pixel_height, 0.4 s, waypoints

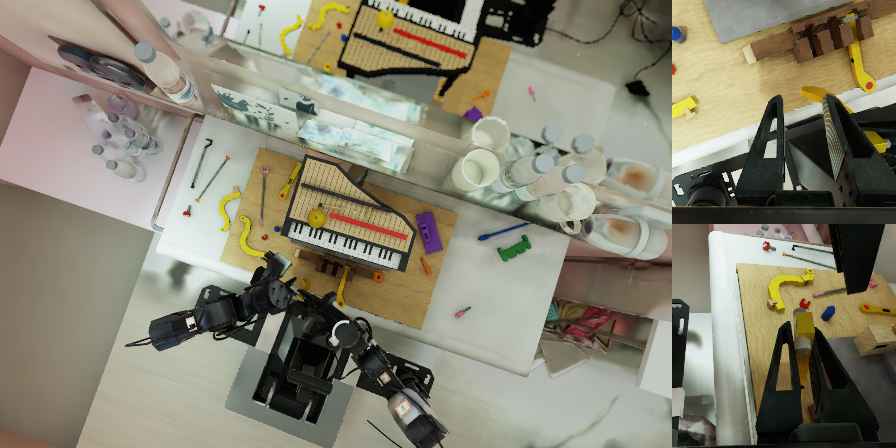R -90 1074 -116, -78 29 55, 48 -29 83, 8. L -118 1046 -70, 43 85 29, 79 -21 -57, 24. Camera 1296, 0 100 6, 100 0 0

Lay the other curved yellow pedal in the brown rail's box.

R309293201454507520492 L288277251500500500501
